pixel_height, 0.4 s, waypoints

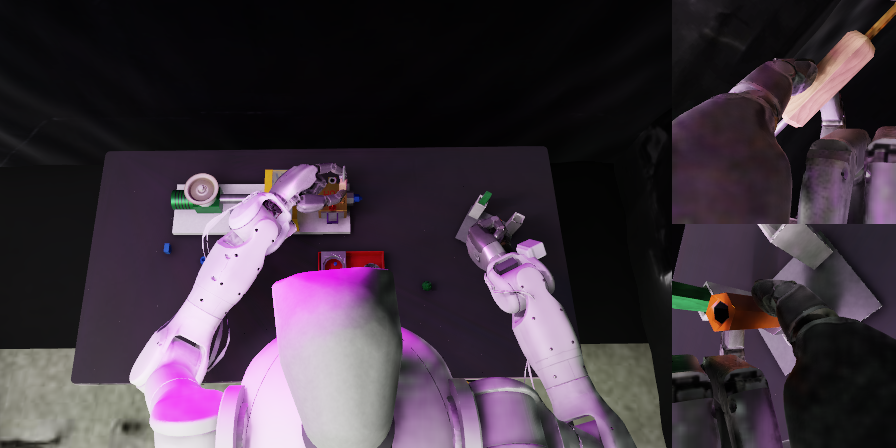R 371 1154 425, 48 42 77, 86 -3 -52, 17, tips -46 -81 198, -45 -106 197, -28 -77 98, -6 -78 91, 12 -85 82. L 19 1061 480, 87 48 6, -7 -1 100, 11, tips -42 87 192, -44 108 193, -26 79 99, -6 81 93, 13 87 83. Camera 1262, 0 94 35, 100 0 0

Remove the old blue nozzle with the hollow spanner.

R509198166526490458483i500500500l500500500 L345187200500500500489t500499500i500500500m500500500r500500500
